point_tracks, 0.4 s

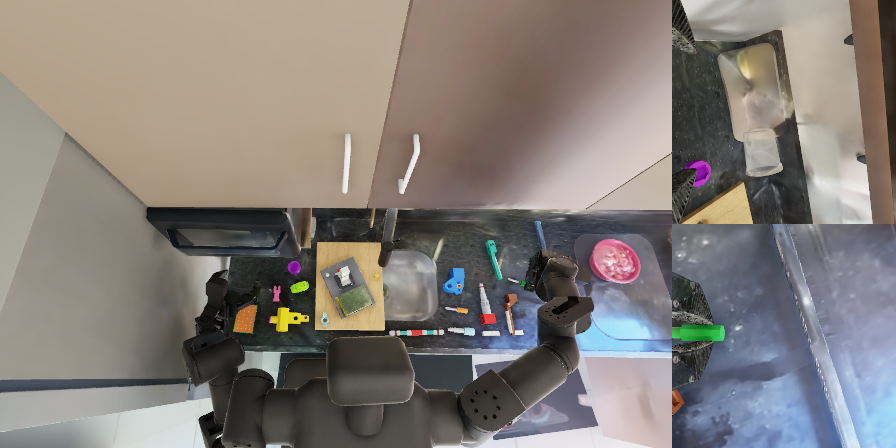R 710 224 1344, 15 44 89, -32 87 -38, 14. L -290 151 1149, 19 -52 83, 97 24 -7, 95. Camera 1347, 1 -38 -92
0: (538.2, 274.0, 1.237)
1: (527.4, 279.9, 1.350)
2: (526.3, 288.5, 1.337)
10: (228.5, 297.4, 1.050)
11: (262.2, 275.8, 1.145)
12: (227.9, 266.8, 1.153)

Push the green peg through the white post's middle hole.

0: (532.1, 277.6, 1.190)
1: (513.4, 278.4, 1.309)
2: (512.4, 283.7, 1.304)
